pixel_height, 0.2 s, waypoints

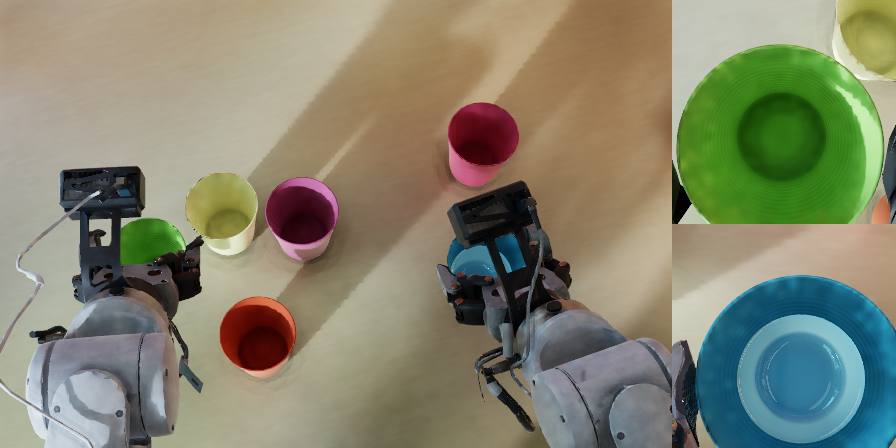R 143 902 307, -27 65 71, 93 0 36, 85. L -183 898 311, -5 72 69, 100 0 8, 83. Camera 1037, 0 94 35, 100 0 0

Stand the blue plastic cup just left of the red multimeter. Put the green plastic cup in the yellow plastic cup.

R525192185502505500480 L143231186501500500482
